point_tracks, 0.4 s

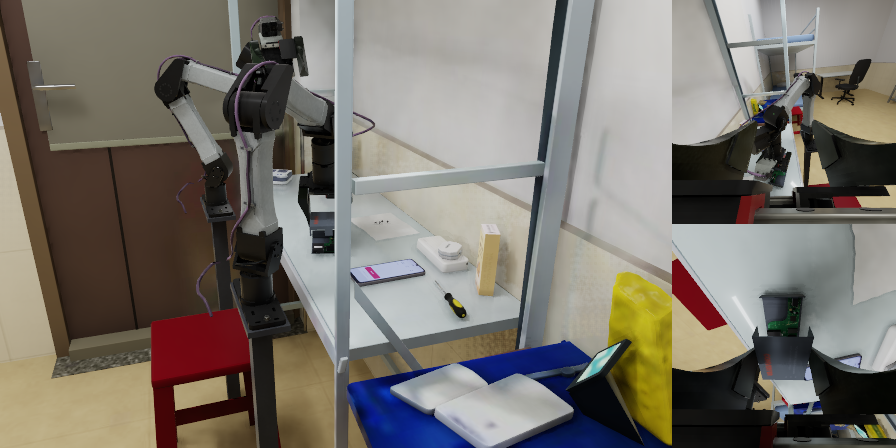R -25 -12 1281, 1 81 58, 100 -1 0, 74. L -126 -388 1293, 22 -2 -98, -96 16 -22, 86. Camera 530, 0 -93 -36
0: (324.3, 176.1, 1.211)
1: (306.2, 219.4, 1.281)
2: (345.1, 218.9, 1.280)
10: (278.8, 79.1, 1.410)
11: (262.9, 67.0, 1.281)
12: (305.6, 62.7, 1.305)

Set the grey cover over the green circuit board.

0: (324.6, 177.4, 1.215)
1: (315.1, 220.0, 1.286)
2: (337.0, 219.5, 1.286)
10: (283.1, 84.7, 1.414)
11: (269.1, 72.5, 1.284)
12: (312.2, 72.8, 1.312)
